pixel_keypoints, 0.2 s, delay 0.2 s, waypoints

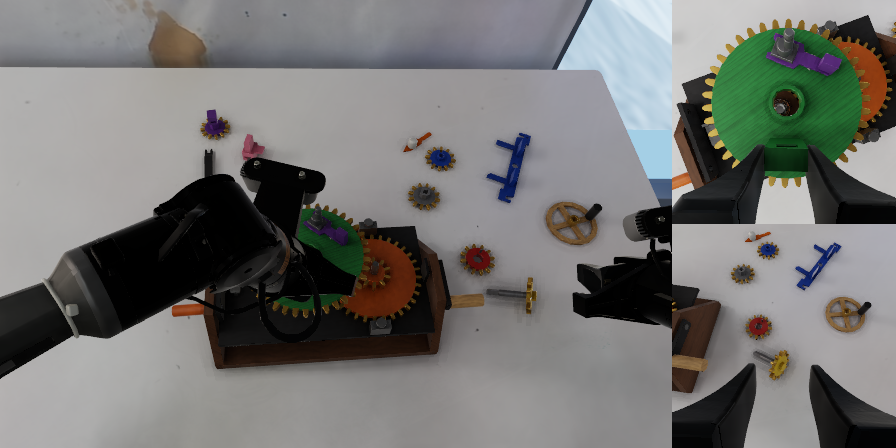R 305 53 545, -16 -16 97, 98 -16 13, 39. L -52 55 547, 12 22 97, 95 25 -17, 30. Camera 683, 2 -52 -85

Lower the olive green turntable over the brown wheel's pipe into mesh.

R858620500742577499793562501 L431569555470597547438583541
